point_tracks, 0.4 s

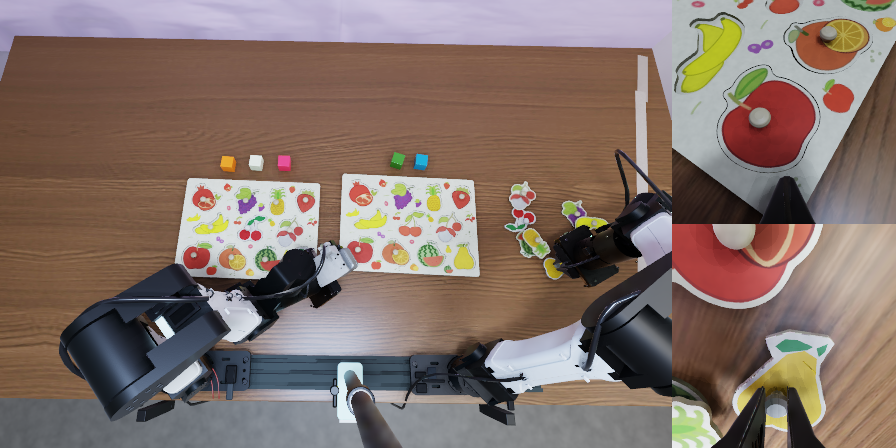R 461 83 790, -3 30 95, 46 85 -26, 11. L 13 86 785, 69 -21 69, 50 83 -24, 0. Camera 795, 1 -29 -96
0: (600.4, 250.8, 0.675)
1: (556.0, 258.0, 0.794)
2: (565.1, 271.1, 0.786)
10: (297.9, 284.9, 0.702)
11: (345.0, 270.1, 0.783)
12: (340.0, 261.7, 0.787)

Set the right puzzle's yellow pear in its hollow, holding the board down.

0: (596.4, 241.6, 0.624)
1: (550.5, 251.4, 0.742)
2: (560.7, 260.8, 0.737)
10: (294.7, 288.0, 0.711)
11: (339.2, 274.7, 0.797)
12: (334.4, 266.5, 0.802)
